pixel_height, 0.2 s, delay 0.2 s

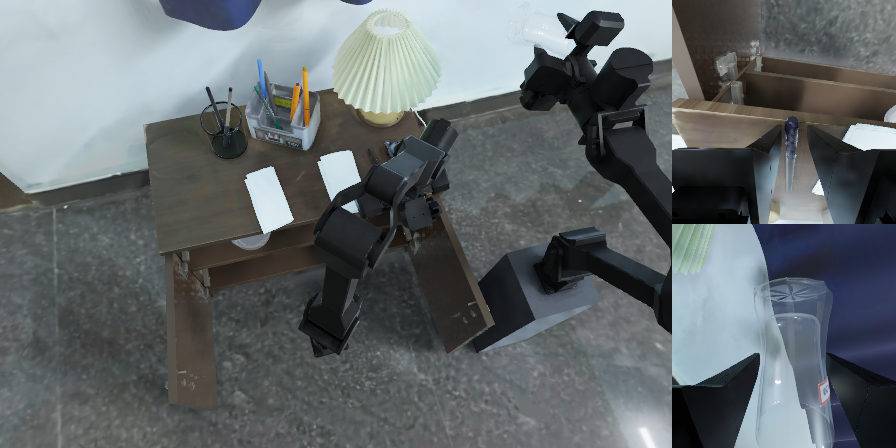R 368 607 620, -21 7 98, 24 -96 12, 56. L 127 885 455, -10 96 25, -93 0 -36, 23. Camera 900, 1 91 41, 100 -1 0

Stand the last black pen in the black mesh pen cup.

R550035293500500500460 L393197014500500500496
